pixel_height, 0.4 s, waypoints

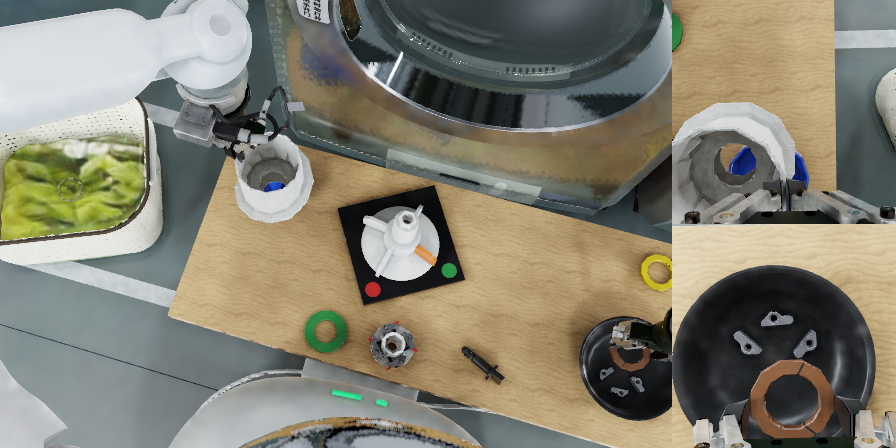R 467 1077 156, -1 100 0, -96 -1 27, 62. L -138 892 402, -1 100 0, -96 -1 29, 3. Camera 1264, 0 95 32, 100 0 0

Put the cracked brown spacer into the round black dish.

R631354161500500499491 L240159373500500500497
